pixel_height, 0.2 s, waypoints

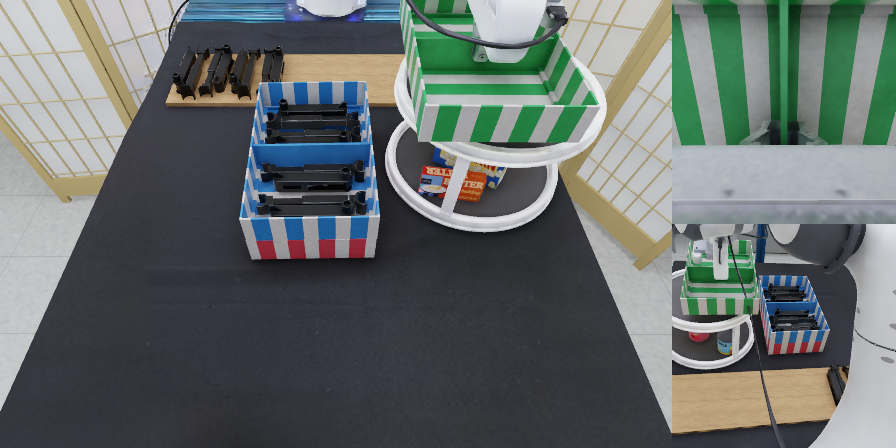R 196 316 530, 0 100 -1, 2 1 100, 5. Camera 566, 0 81 59, 100 0 0

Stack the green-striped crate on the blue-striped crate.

R442041264501498500495
